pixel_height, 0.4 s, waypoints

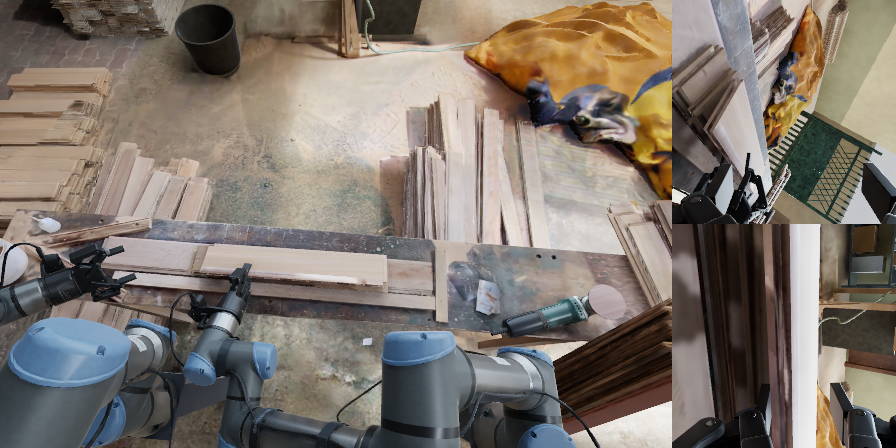R -259 933 235, 12 50 86, 3 -86 50, 42. L -526 799 227, 78 36 51, 3 -84 54, 87. Camera 1013, 0 92 38, 100 0 0

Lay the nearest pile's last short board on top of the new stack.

R246279089500500501501 L131262214500500500501
